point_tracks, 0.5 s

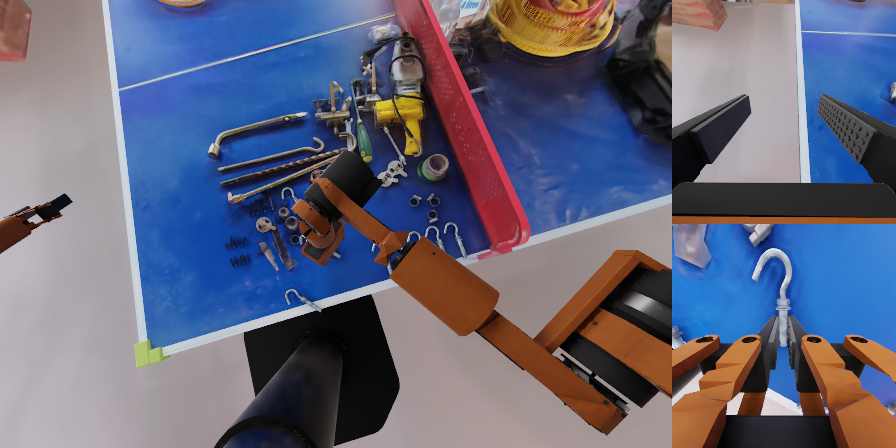R -11 65 639, 6 22 97, 55 -82 16, 9. L -602 -41 562, -16 -50 85, 95 -31 -1, 72. Base. Camera 651, -5 -23 -97
0: (326.7, 243.5, 0.522)
1: (327.9, 256.1, 0.637)
2: (334.5, 246.0, 0.641)
10: (-3.6, 234.9, 0.459)
11: (69.9, 197.5, 0.561)
12: (28.5, 211.4, 0.562)
base: (0.000, 0.000, 0.000)

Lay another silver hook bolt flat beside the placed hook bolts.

0: (323.4, 241.5, 0.487)
1: (325.6, 254.7, 0.602)
2: (331.8, 245.1, 0.606)
10: (-3.6, 235.0, 0.459)
11: (69.8, 197.5, 0.561)
12: (28.4, 211.4, 0.562)
